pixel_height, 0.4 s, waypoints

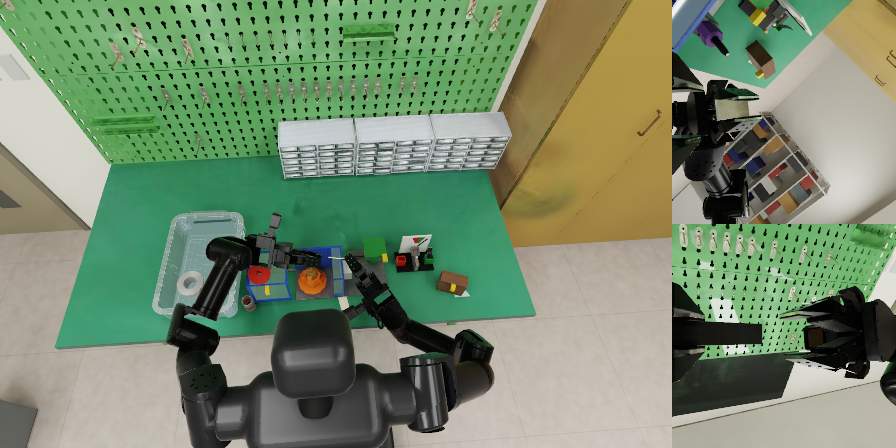R 32 1141 578, -58 -53 62, 9 -80 -60, 19. L -73 1135 569, 98 16 -10, 5 -75 -66, 33. Camera 1425, -1 85 53, 100 1 0

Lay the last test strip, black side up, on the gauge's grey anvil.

R374260245445521548484 L308257304500500500501
